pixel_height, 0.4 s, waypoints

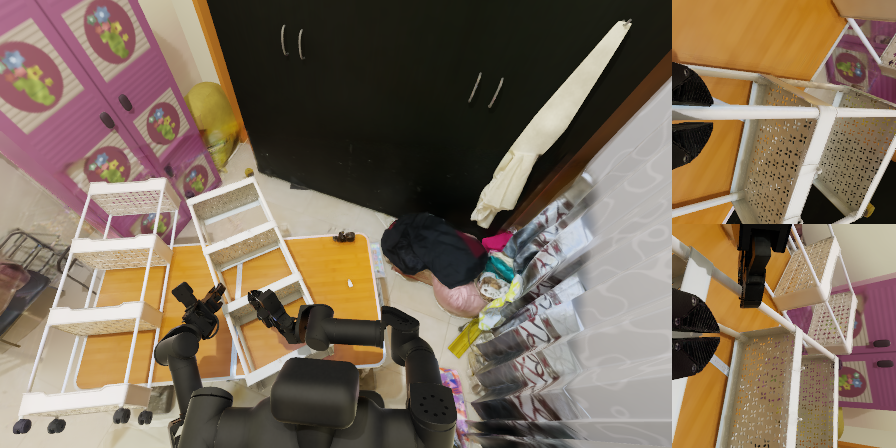R -295 1197 393, -66 44 61, 71 10 70, 3. L -443 1259 441, -4 67 74, 82 -39 41, 14. Camera 1446, 0 87 50, 100 0 0

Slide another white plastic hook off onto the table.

R293279248496519493497 L218288187500500500486
